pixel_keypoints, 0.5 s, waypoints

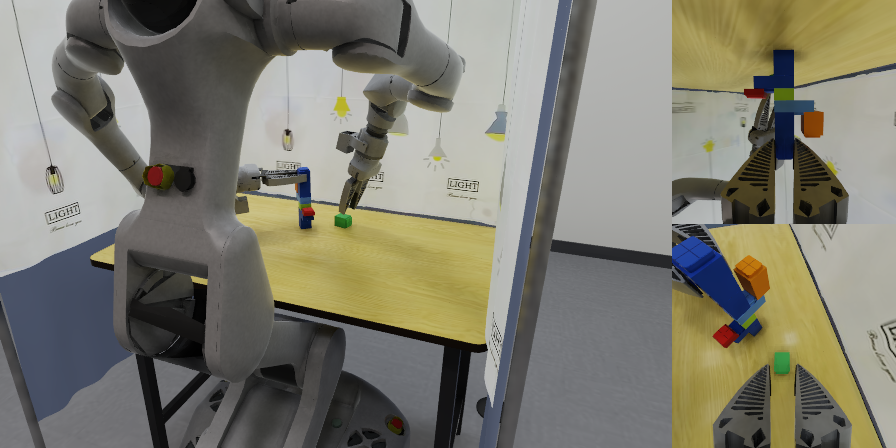R 36 -51 1363, -28 79 54, 59 -30 75, 44. L -102 -135 1325, 97 -9 24, -25 -36 90, 32. Camera 529, 0 -93 -38

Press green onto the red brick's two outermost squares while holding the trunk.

R521438514503494516514486511 L422433500464427489465431511
